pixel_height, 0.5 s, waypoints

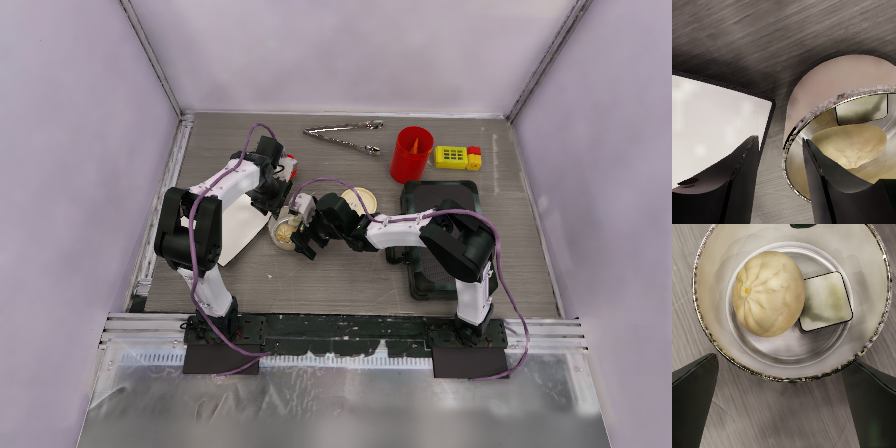R -74 932 457, -75 58 31, 38 0 92, 87. L -167 914 520, 10 97 23, 92 0 -40, 30. Camera 981, 1 88 47, 100 -1 0

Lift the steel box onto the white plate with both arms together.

R303231059501504502501 L272216058497500501501
